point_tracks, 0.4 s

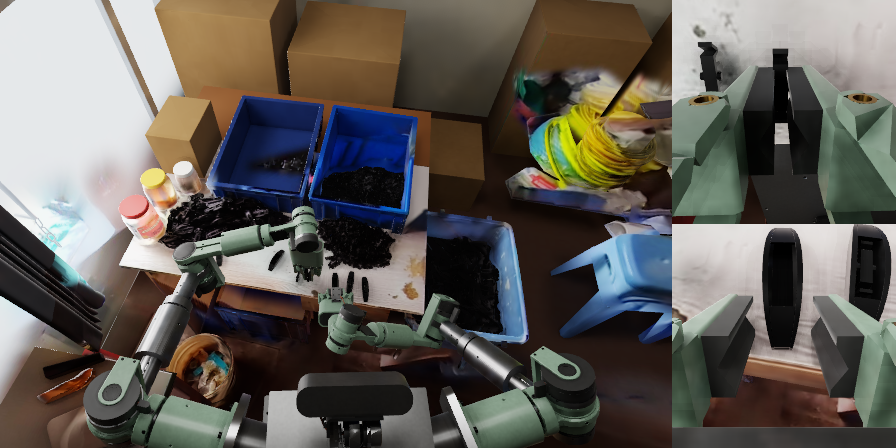R -1 217 1261, -2 -19 98, 100 -1 2, 30. L -87 165 1277, -2 56 83, 99 15 -8, 6. Camera 1188, 1 -56 -83
0: (336.3, 308.3, 1.143)
1: (327.7, 293.1, 1.260)
2: (343.5, 293.0, 1.261)
10: (307.1, 257.1, 1.178)
11: (312.6, 276.3, 1.276)
12: (304.8, 275.0, 1.278)

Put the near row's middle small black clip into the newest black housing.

0: (336.2, 308.3, 1.144)
1: (328.1, 293.2, 1.261)
2: (342.8, 293.0, 1.262)
10: (306.7, 256.0, 1.175)
11: (311.6, 275.2, 1.273)
12: (305.2, 274.2, 1.275)
